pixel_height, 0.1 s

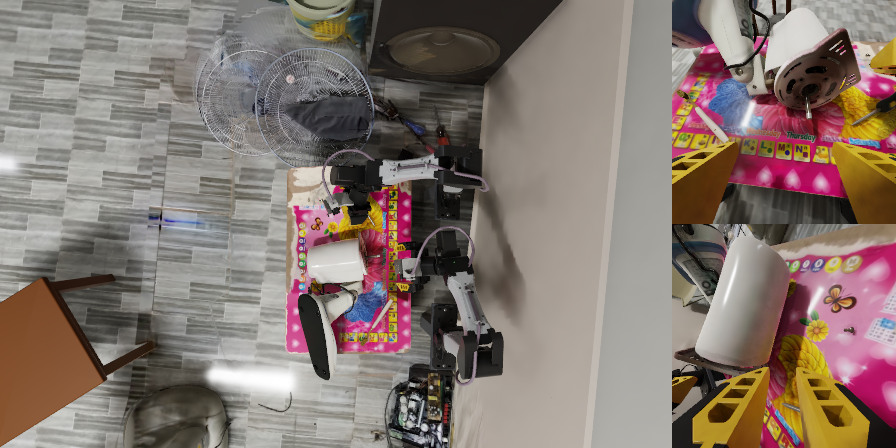R 43 1450 73, -25 68 -69, -38 59 71, 25. L 193 1432 -73, -76 65 -7, -9 -1 100, 94. Camera 1529, 0 100 4, 100 0 0

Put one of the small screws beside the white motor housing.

R346218075507513494501 L397274123499502498501
